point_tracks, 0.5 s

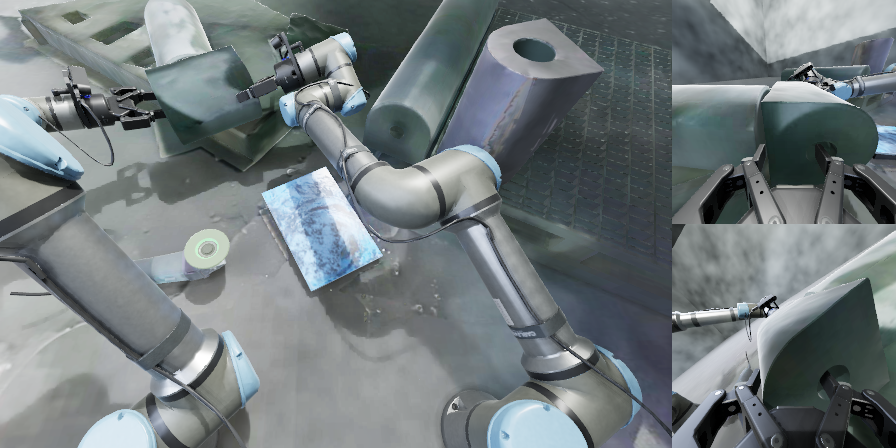R -256 -335 804, -93 38 4, -16 -47 87, 88. L -457 -314 796, 83 -30 47, 51 76 -42, 76. Camera 745, 2 -49 -87
0: (281.0, 79.1, 0.799)
1: (236.7, 99.5, 0.757)
2: (241.5, 94.9, 0.851)
10: (107.0, 109.7, 0.739)
11: (166.4, 115.2, 0.776)
12: (156.6, 93.5, 0.816)

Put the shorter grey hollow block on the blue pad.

0: (281.0, 79.1, 0.799)
1: (236.7, 99.5, 0.757)
2: (241.6, 95.0, 0.850)
10: (109.7, 109.9, 0.743)
11: (168.6, 115.2, 0.779)
12: (158.8, 93.8, 0.819)
